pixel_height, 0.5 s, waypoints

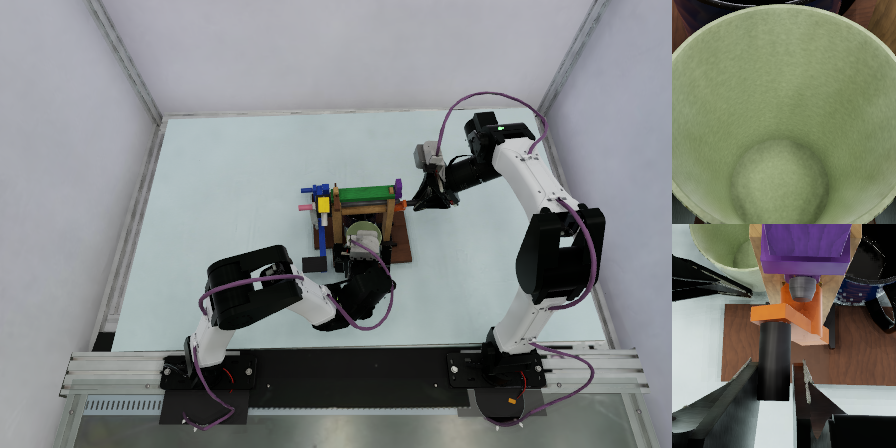R 153 783 502, -86 51 -6, -7 0 100, 13. L 40 909 460, 9 17 98, 100 -3 -8, 73. Camera 961, -2 87 50, 100 3 0

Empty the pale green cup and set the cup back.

R417203179500500500487 L364248046498500501476
